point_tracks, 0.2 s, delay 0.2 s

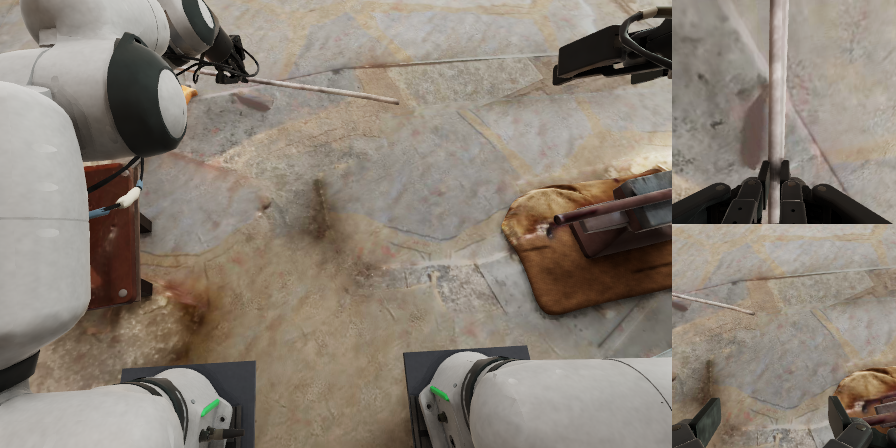R 289 -166 407, -6 -13 99, 100 -3 6, 89. L -246 -393 967, 27 18 95, 25 -96 11, 13. Camera 861, 3 -36 -93
0: (709.4, 34.8, 0.288)
1: (547.0, 76.4, 0.404)
2: (639.7, 76.3, 0.411)
10: (217.9, 48.0, 0.853)
11: (245.6, 71.0, 0.969)
12: (242.2, 82.3, 0.965)

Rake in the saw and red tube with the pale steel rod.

10: (219.8, 48.2, 0.852)
11: (245.2, 72.7, 0.968)
12: (243.9, 79.7, 0.965)
